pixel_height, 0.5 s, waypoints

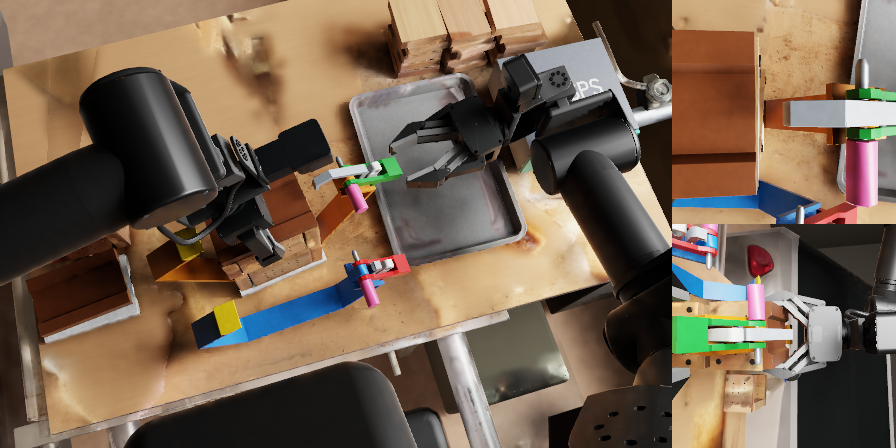R 94 787 343, -91 9 -40, -40 0 91, 44. L -95 788 260, 20 98 9, 40 0 -92, 86. Camera 932, 0 95 31, 100 0 0

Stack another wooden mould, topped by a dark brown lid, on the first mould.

R407163144499500500499 L265226127499502501465
